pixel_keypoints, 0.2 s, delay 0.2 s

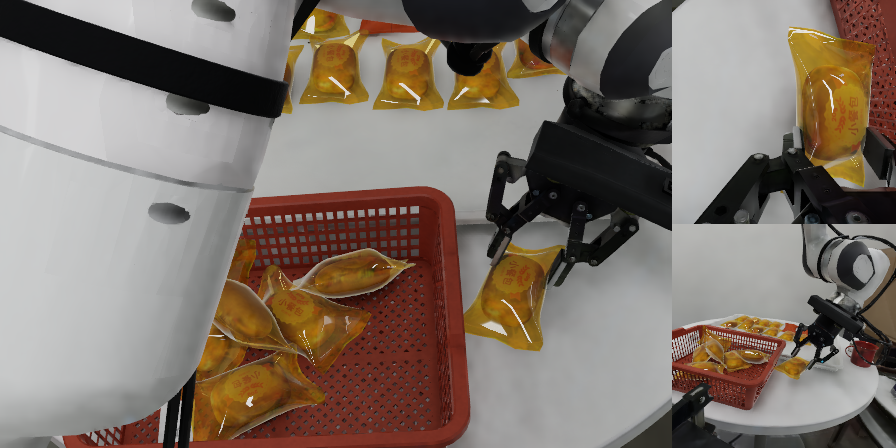R 171 38 976, -33 76 56, -91 -41 1, 50. Camera 855, -12 -64 -76

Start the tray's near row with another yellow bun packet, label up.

R746402496701567497671548496
